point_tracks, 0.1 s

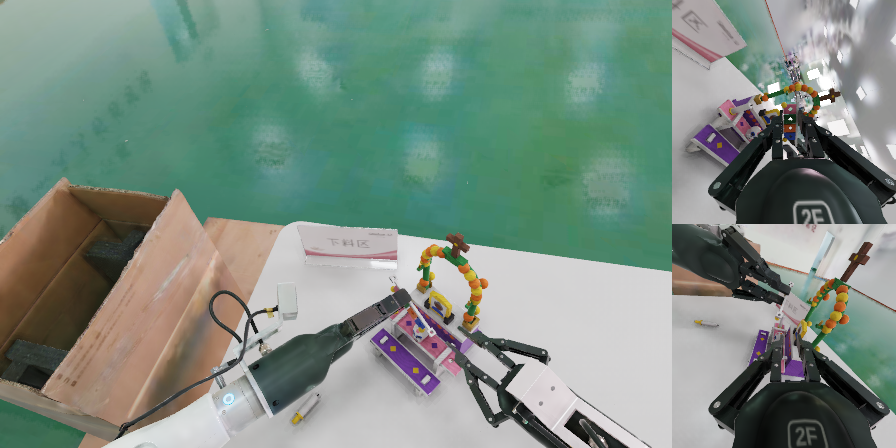R 182 172 590, -53 -36 77, 67 -73 11, 23. L 94 115 605, 82 -43 37, 14 -47 -87, 25. Camera 719, -12 -64 -76
0: (533.9, 398.4, 0.498)
1: (450.5, 352.7, 0.588)
2: (469.2, 330.1, 0.593)
10: (332.8, 344.1, 0.561)
11: (403.0, 296.0, 0.585)
12: (394.7, 305.1, 0.625)

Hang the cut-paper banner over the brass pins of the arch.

0: (533.9, 398.4, 0.498)
1: (450.3, 352.9, 0.588)
2: (469.3, 330.0, 0.593)
10: (356.0, 344.3, 0.552)
11: (416.6, 287.8, 0.588)
12: (414.9, 296.7, 0.608)
